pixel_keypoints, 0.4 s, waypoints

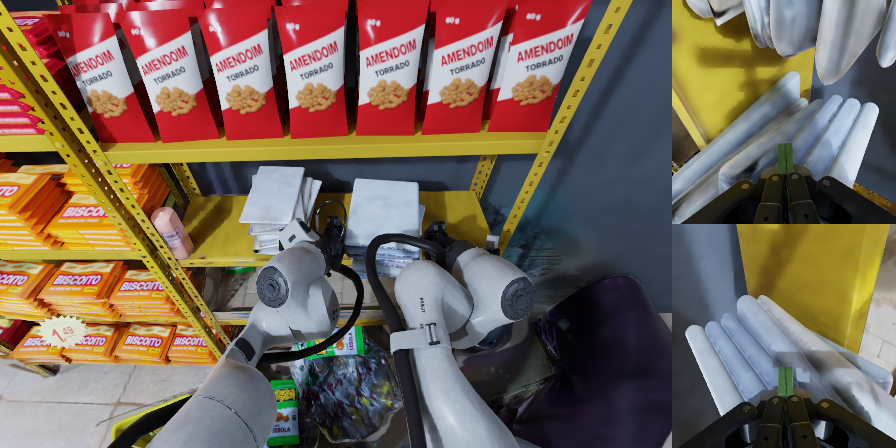R 221 38 842, -18 -23 95, 2 97 24, 0. L 24 25 864, 39 -24 89, -3 -97 -25, 0. Camera 752, -3 -66 -75

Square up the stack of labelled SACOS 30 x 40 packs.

R608549492584518492584534494 L494525513515499506515514509
